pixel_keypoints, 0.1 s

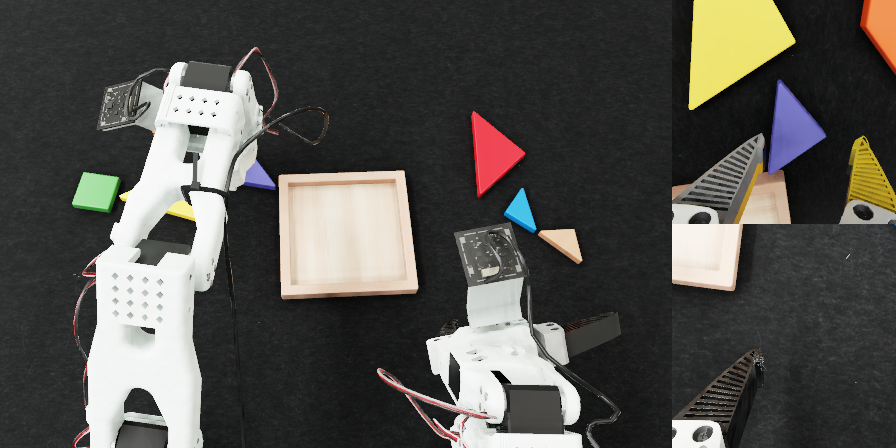R 118 86 523, -3 -10 99, 98 -20 1, 110. L -88 -61 586, -2 30 95, 10 -95 30, 41. Camera 540, 3 -43 -90

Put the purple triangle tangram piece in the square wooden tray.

R688727497 L386311519412365516397457511
